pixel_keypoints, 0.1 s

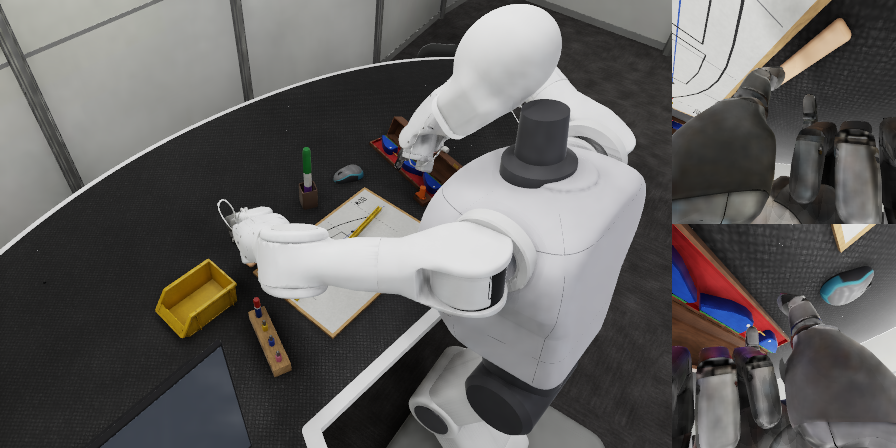R 206 -183 1603, -15 61 78, -57 59 -57, 43, tips -56 -70 198, -52 -122 198, -28 -79 95, -8 -80 88, 11 -87 81. L -197 50 1410, 9 61 79, -73 -50 47, 34, tips -50 78 191, -49 121 192, -26 85 90, -5 87 85, 13 92 75. Camera 1111, 0 -69 -73

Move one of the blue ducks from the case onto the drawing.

R585357511581392512566407512t500499500 L417486500419519501434537499t500500500i500499500
